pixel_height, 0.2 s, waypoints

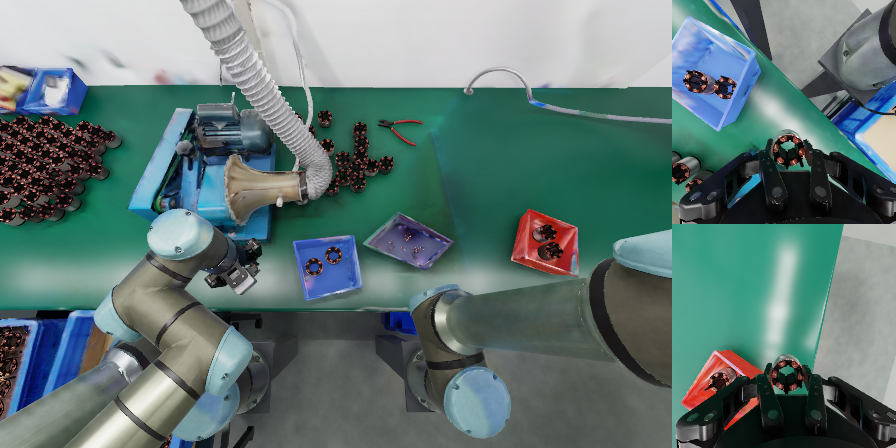R 708 682 88, -1 100 0, 16 0 -99, 50. L -228 680 111, 0 100 0, -72 0 -69, 50. Camera 788, 0 95 32, 100 0 0

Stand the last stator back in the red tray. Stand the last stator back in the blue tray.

R612273116500502499485 L253268117500505500485
